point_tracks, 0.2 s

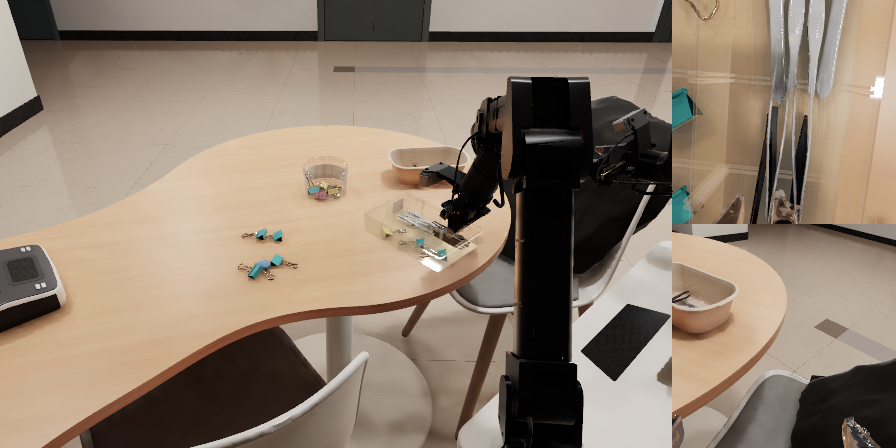R 519 -137 1043, -58 -27 77, 79 -38 47, 74. L 223 13 970, -26 72 64, 71 -30 64, 14. Camera 565, 0 -85 -53
0: (653.8, 167.5, 0.951)
1: (578.1, 164.2, 1.021)
2: (603.9, 149.4, 1.065)
10: (482.3, 181.6, 0.894)
11: (459.0, 228.1, 0.981)
12: (448.9, 233.7, 0.960)

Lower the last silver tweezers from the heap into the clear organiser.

0: (638.9, 159.1, 0.957)
1: (570.2, 156.6, 1.038)
2: (584.3, 148.6, 1.063)
10: (485.5, 165.8, 0.871)
11: (462.4, 213.8, 0.961)
12: (450.2, 220.3, 0.936)
